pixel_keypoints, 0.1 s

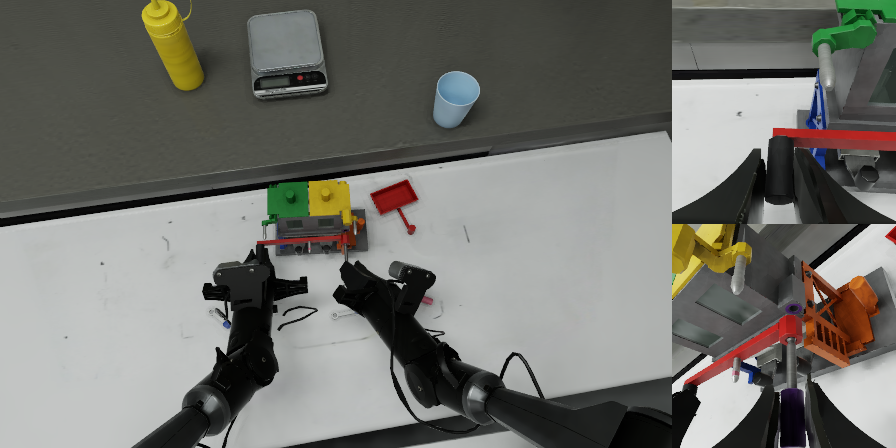R 26 78 720, -48 -55 69, 71 23 67, 12. L -128 57 730, -6 -61 79, 100 -7 2, 13. Camera 794, 0 -38 -92

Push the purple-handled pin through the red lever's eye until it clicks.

R558644503513566509521569498 L419634500432552500420553500
